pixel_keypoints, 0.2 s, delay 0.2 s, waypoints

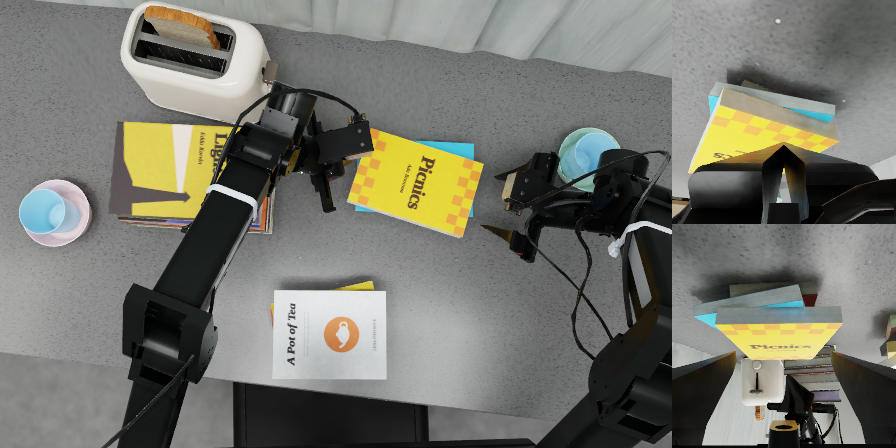R 260 -34 868, -70 -12 70, -31 94 -15, 83. L 15 -101 876, 57 0 82, -19 -97 14, 0. Camera 961, 2 -10 -99

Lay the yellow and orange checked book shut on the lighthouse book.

R728478518664423516647514516 L464392518507393516509410517
